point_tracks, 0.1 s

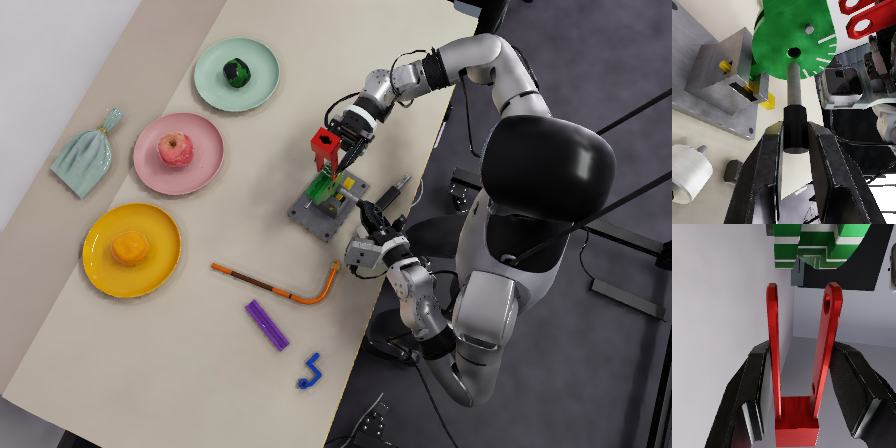R -13 -104 846, -55 81 -21, 83 53 -15, 35. L 56 -28 911, -44 -76 48, 28 -62 -73, 15. Camera 972, 0 -30 -96
0: (366.3, 109.9, 0.872)
1: (315.0, 154.8, 0.851)
2: (342.0, 171.4, 0.842)
10: (399.3, 260.6, 0.853)
11: (369.5, 202.5, 0.898)
12: (363.5, 214.7, 0.923)

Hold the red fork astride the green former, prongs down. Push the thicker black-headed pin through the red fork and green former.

0: (365.2, 111.7, 0.878)
1: (322.8, 161.3, 0.853)
2: (332.5, 167.2, 0.850)
10: (399.5, 260.5, 0.853)
11: (368.3, 205.2, 0.903)
12: (364.9, 212.2, 0.918)
